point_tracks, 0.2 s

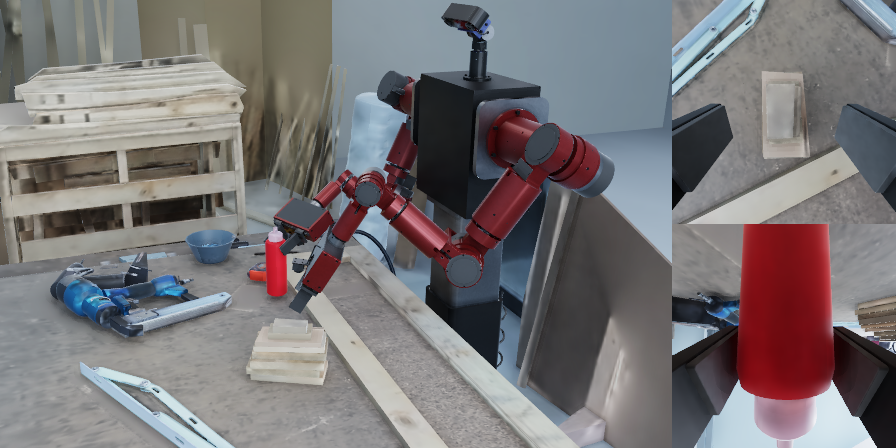R -156 56 2015, -64 67 -38, 67 26 -70, 55. L -76 154 1623, -51 79 34, 9 -35 93, 78. Camera 893, 0 -94 -34
0: (307.3, 215.4, 2.060)
1: (268.9, 241.3, 2.041)
2: (286.4, 249.2, 1.989)
10: (329.1, 252.3, 1.582)
11: (303.4, 286.0, 1.668)
12: (297.5, 305.9, 1.577)

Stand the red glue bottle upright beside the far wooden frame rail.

0: (307.4, 218.1, 2.063)
1: (270.0, 244.5, 2.042)
2: (285.7, 251.7, 1.995)
